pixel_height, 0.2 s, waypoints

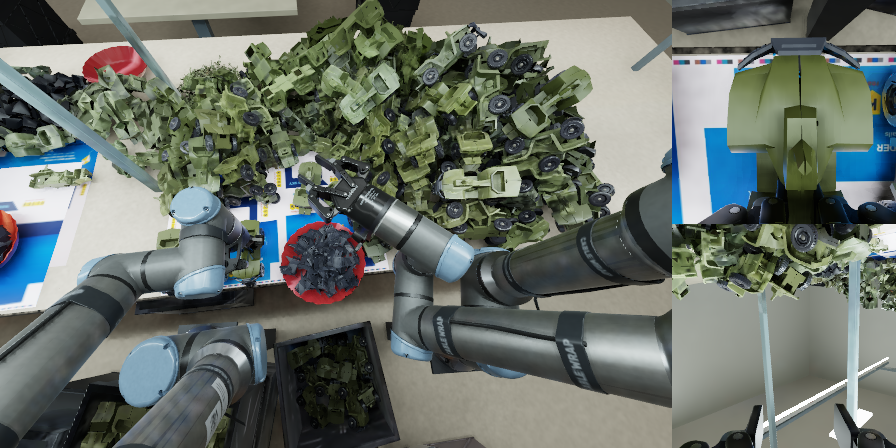R -40 398 273, -81 0 58, -58 0 -81, 52. L -248 703 196, -1 100 2, -99 -1 -11, 17. Camera 759, 2 93 37, 100 -2 0

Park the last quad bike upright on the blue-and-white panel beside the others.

R311170361 L250251046500500500488
